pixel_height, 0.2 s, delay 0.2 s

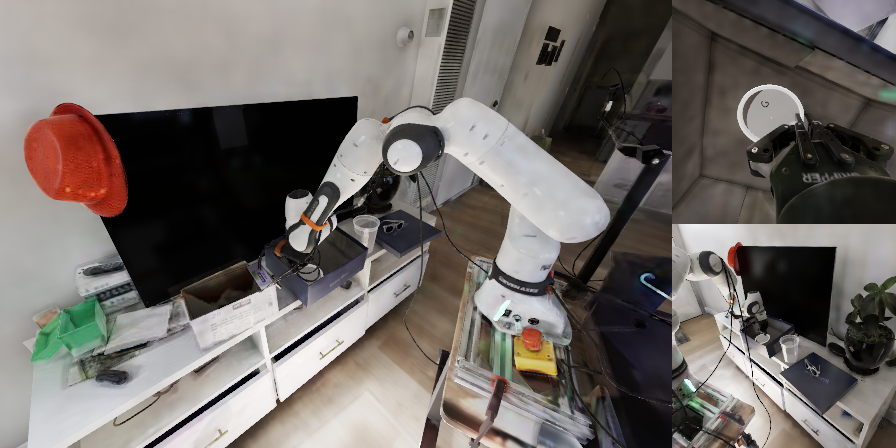R -137 712 800, -8 99 8, -91 -10 41, 9. Camera 742, 1 53 85, 100 -3 0

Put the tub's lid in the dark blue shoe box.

R297269029500500499513
